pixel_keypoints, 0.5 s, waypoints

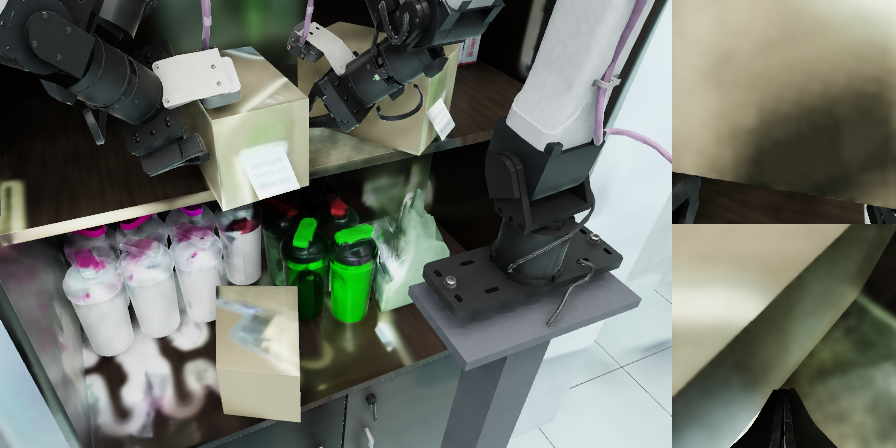R -39 -137 700, -73 33 59, 35 -55 75, 0. L -175 -120 639, 28 12 95, 33 92 -21, 85. Camera 830, 3 -79 -61

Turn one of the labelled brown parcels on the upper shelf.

R539265509465338506471330506 L284309513356423511336313512
